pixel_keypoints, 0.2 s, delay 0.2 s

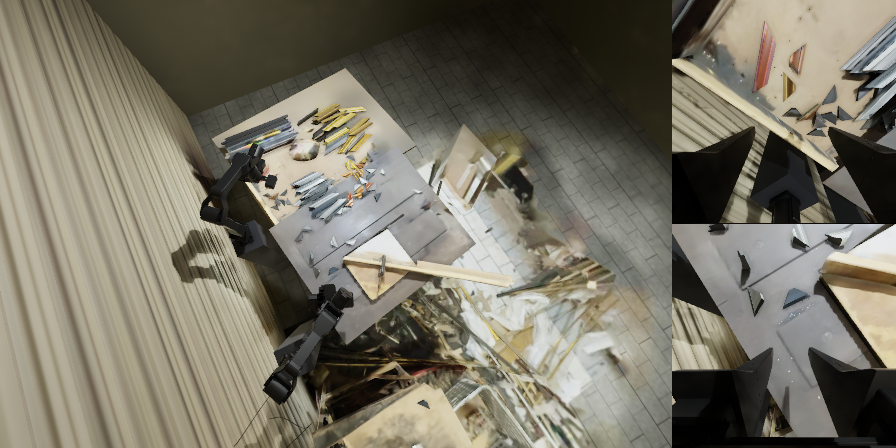R -23 305 1169, -1 -17 98, 100 -6 0, 41. L -367 -195 1294, -1 22 98, 96 27 -6, 86. Camera 1340, 0 -24 -97

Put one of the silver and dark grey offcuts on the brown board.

R485596534475585528490576532 L418425500435444500415436500
